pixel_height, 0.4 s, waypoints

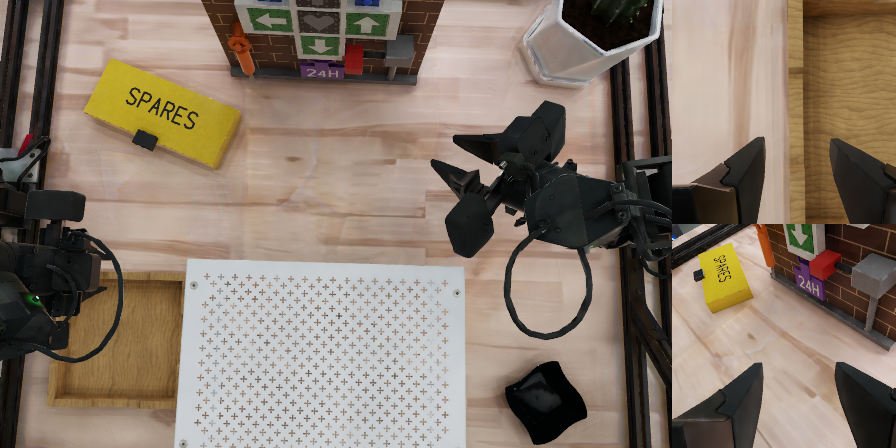R 132 570 161, -70 52 49, 65 19 73, 37. L -309 675 30, 33 95 0, -3 1 -100, 32. Camera 742, 0 99 14, 100 0 0

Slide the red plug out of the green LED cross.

R387115154500571483499 L099274067500500500501
